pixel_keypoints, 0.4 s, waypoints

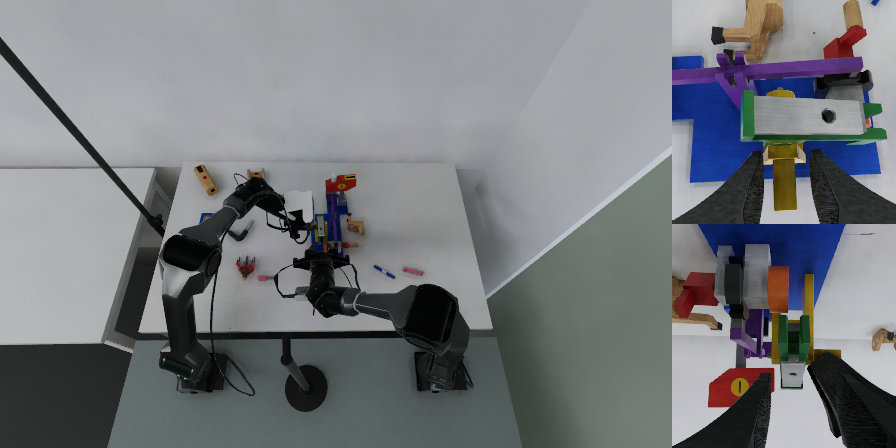R -42 66 952, -7 -44 90, -100 4 -5, 40. L -77 -1 1018, 58 36 73, 7 87 -49, 30. Camera 980, 1 -50 -87

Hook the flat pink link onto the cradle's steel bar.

R487572500498535501473536501 L445474499472513497472487502
